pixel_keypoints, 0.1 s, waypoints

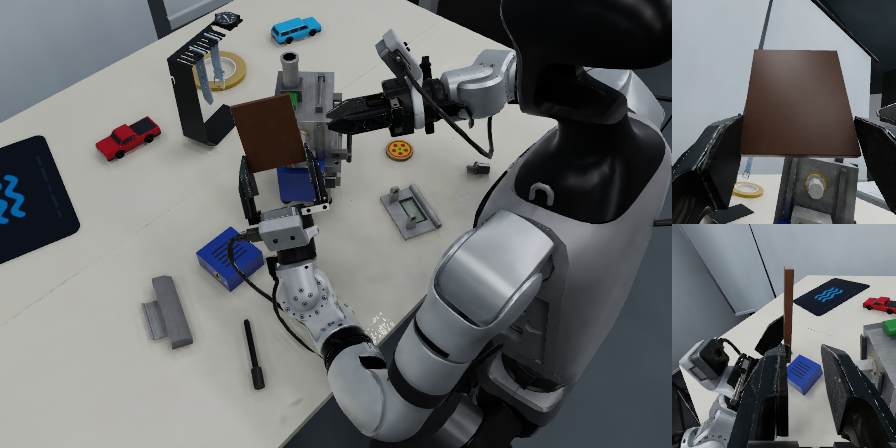R 0 -128 695, -98 18 7, -5 -56 83, 23. L -74 -82 703, -21 -98 -6, 98 -20 -6, 72. Camera 711, 0 -61 -79

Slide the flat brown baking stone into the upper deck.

R593313490497351492495333487 L462541503462395504422407500
